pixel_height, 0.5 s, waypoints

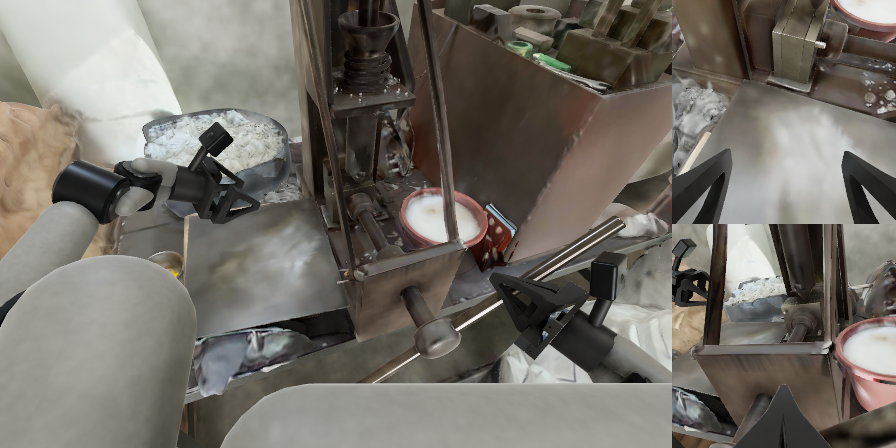R 225 389 265, -61 5 79, 77 26 58, 0. L -170 402 467, 68 58 45, 56 -1 -83, 72. Base. Camera 640, 0 72 70, 100 1 0

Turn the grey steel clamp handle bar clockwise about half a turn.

R511290207501501499500 L246194238500500500501 B500500500
